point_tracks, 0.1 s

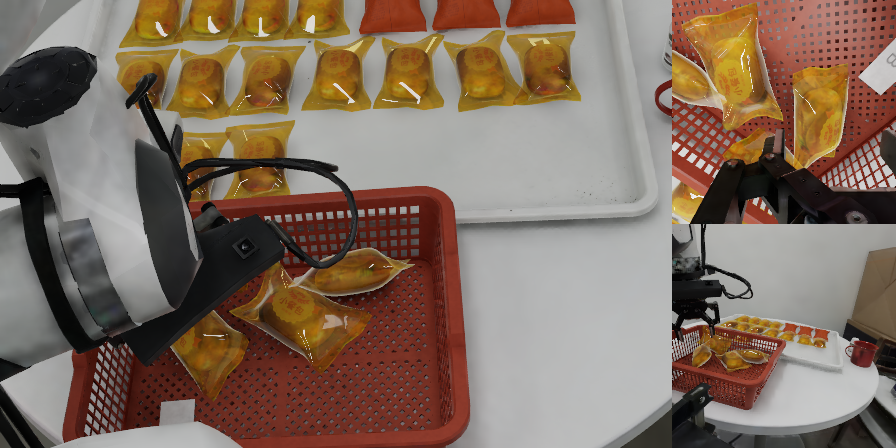R -134 77 949, 14 49 86, -76 61 -22, 74. Camera 855, -12 -64 -76
0: (144.6, 247.7, 0.846)
1: (226.4, 278.4, 0.959)
2: (141.6, 344.9, 0.939)

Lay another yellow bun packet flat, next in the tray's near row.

0: (144.5, 247.8, 0.846)
1: (226.1, 278.8, 0.959)
2: (141.3, 344.9, 0.939)
